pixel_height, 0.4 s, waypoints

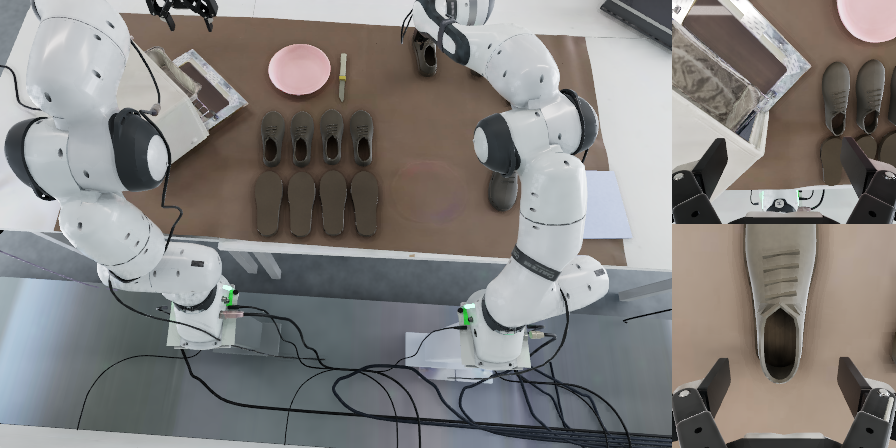R 300 984 924, 1 99 14, 100 -2 5, 81. L -343 753 758, 3 100 -8, 100 -3 -7, 88. Camera 1085, 0 94 33, 100 0 0

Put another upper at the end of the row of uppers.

R432045084500502502501 L192030332500500500501
